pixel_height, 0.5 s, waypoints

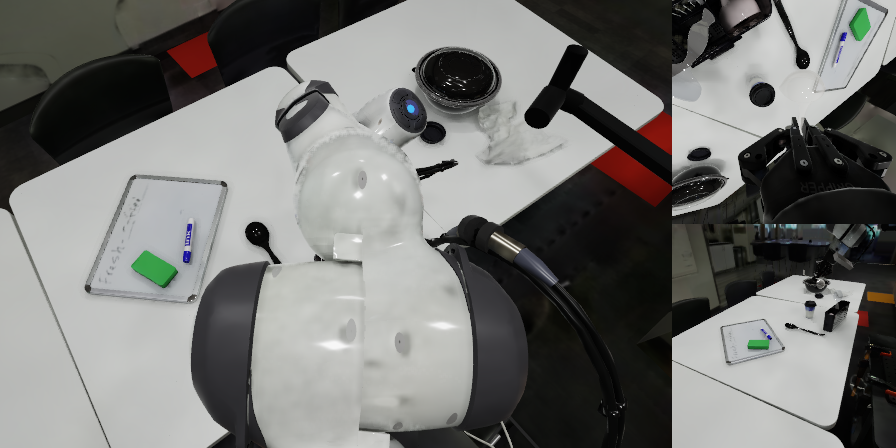R -35 731 573, -40 84 37, -91 -42 -1, 12. Camera 998, 0 86 50, 100 0 0

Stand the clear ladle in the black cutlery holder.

R356165300479578559489
